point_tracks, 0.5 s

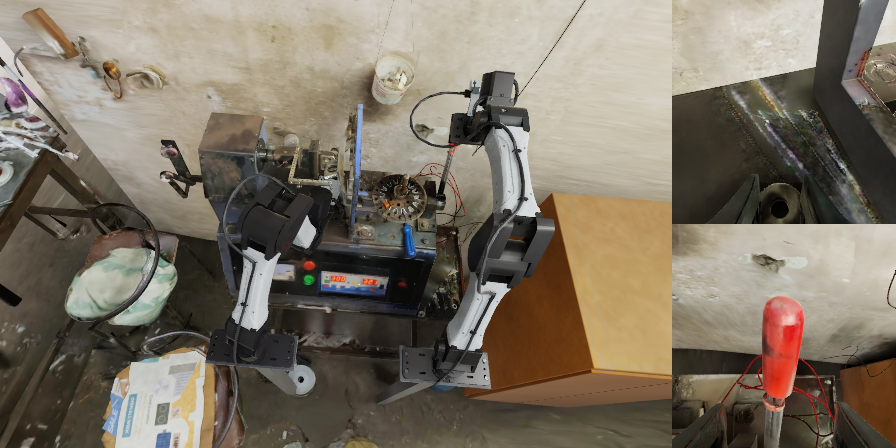R 319 -229 926, 3 -17 99, 100 8 -2, 54. L -3 -90 1108, 31 -53 79, 93 32 -15, 22. Camera 1266, 2 -48 -88
0: (480.9, 127.9, 0.808)
1: (449.2, 131.0, 0.927)
2: (478.9, 133.2, 0.925)
10: (321.1, 214.5, 1.014)
11: (341.5, 196.0, 1.105)
12: (328.4, 191.7, 1.112)

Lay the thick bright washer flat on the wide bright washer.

0: (480.9, 127.9, 0.808)
1: (448.9, 131.0, 0.927)
2: (479.2, 133.3, 0.925)
10: (308.8, 232.3, 0.966)
11: (330.5, 210.6, 1.056)
12: (318.5, 206.6, 1.062)
